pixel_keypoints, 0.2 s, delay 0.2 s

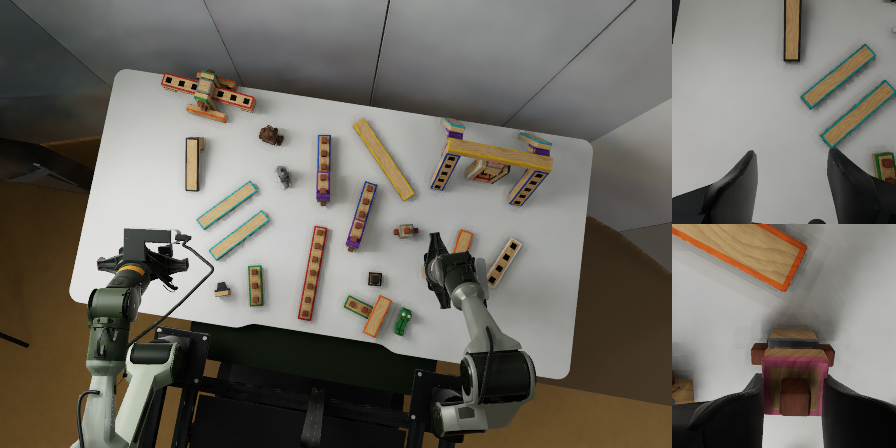R 225 108 1231, 1 11 99, 12 99 -11, 31. L -357 48 1069, -3 -36 93, 100 2 3, 46. Camera 1295, 0 -11 -99

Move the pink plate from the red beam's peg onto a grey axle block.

R608568504597564502599577505 L302576500339536500303535500
